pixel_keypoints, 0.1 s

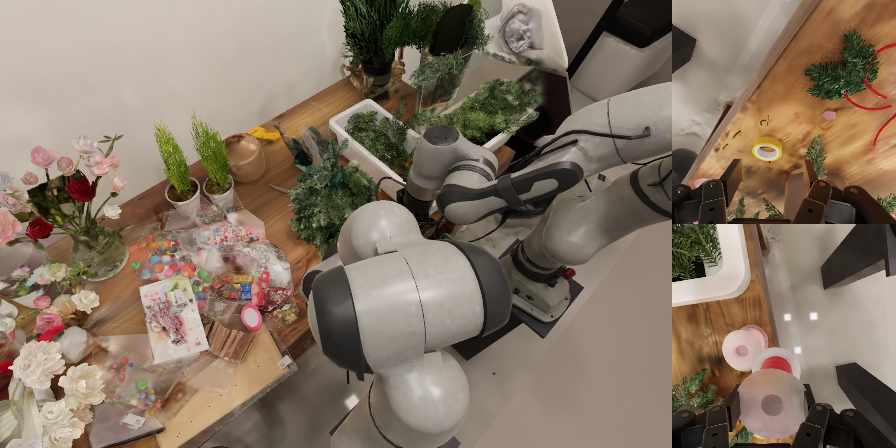R 213 3 1028, 1 54 84, 52 72 -46, 58. L 22 142 1070, 16 5 99, -97 -15 16, 61. Camera 1049, 0 -53 -85

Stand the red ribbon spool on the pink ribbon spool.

R583464501571494492578507510 L509570493497563493528571496
